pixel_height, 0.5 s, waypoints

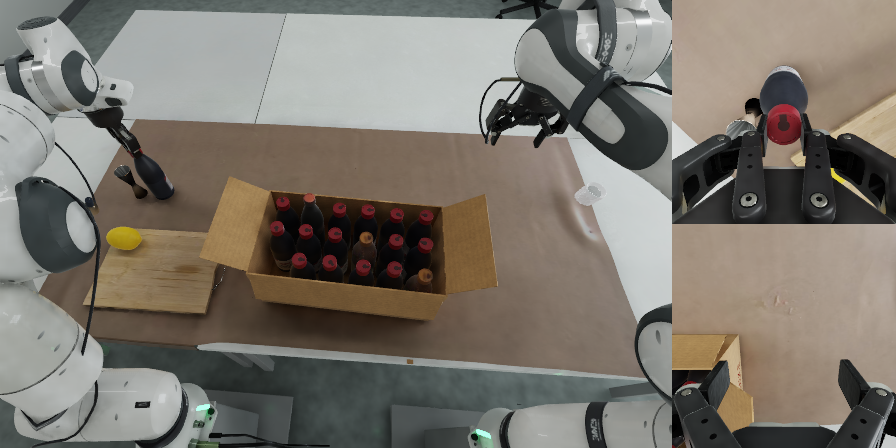R 383 539 532, 1 100 0, 99 -1 -11, 88. L -568 675 652, 0 100 -1, 76 0 -65, 31. Camera 871, -1 85 52, 100 1 0

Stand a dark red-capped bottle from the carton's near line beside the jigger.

L133152198500500500469
